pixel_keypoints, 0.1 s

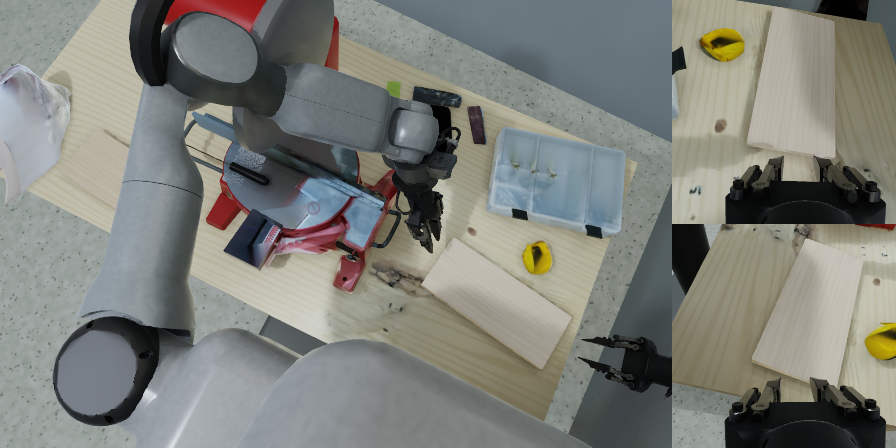R 481 242 905, -46 -1 89, 28 -95 13, 35. L 200 40 964, 32 66 67, -50 72 -47, 35. Camera 1022, 0 -28 -96

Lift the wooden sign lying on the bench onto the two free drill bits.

done
